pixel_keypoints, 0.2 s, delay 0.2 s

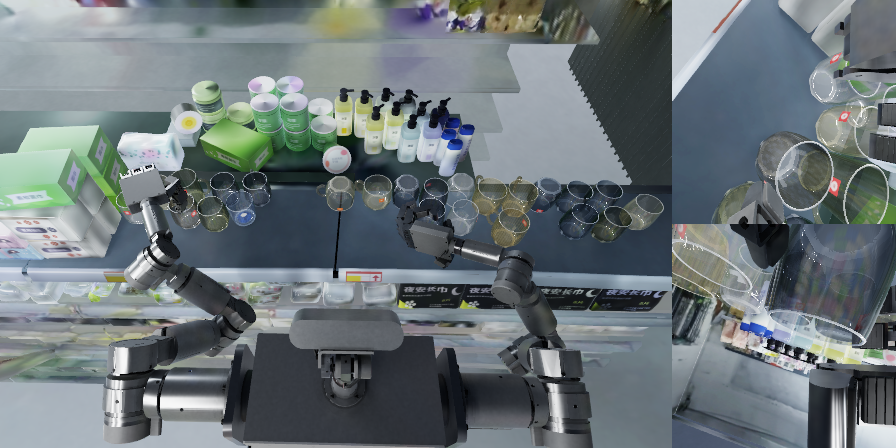R 273 -19 1135, 39 -60 70, 88 47 -10, 73, tips -58 -51 145, -85 -144 146, -53 -149 141, -6 -90 63. L -480 -67 1115, 15 46 88, -82 -44 37, 95, tips -59 62 141, -79 166 130, -60 196 128, -11 105 33. Camera 1013, -1 -57 -82

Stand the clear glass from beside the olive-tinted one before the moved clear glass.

R583536518587492514599502519t500500500i500500500m500500500r500500500 L311444530323465526347489530t501505498i504492500m505492501r500500499
